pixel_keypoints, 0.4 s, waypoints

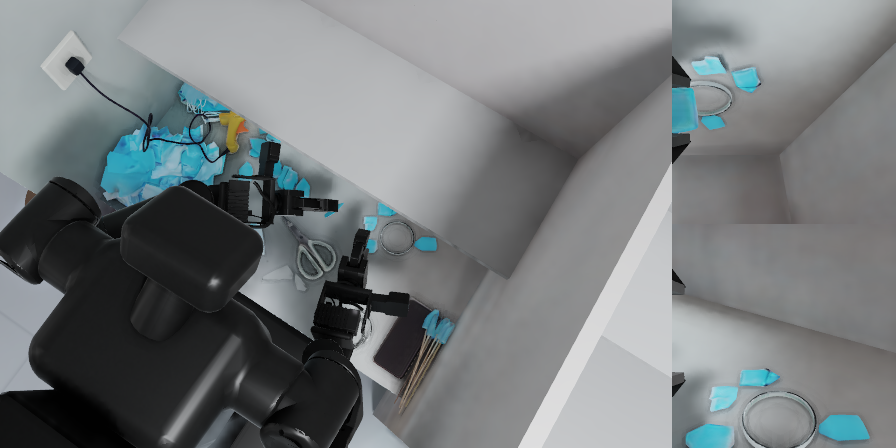R 59 42 1324, 25 -68 69, -1 71 71, 50. L -18 -40 1353, 87 4 48, 48 0 -88, 31. Camera 1431, 0 -25 -97

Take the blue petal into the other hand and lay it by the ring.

R492619506502530478495550492 L430491500486498486483503466
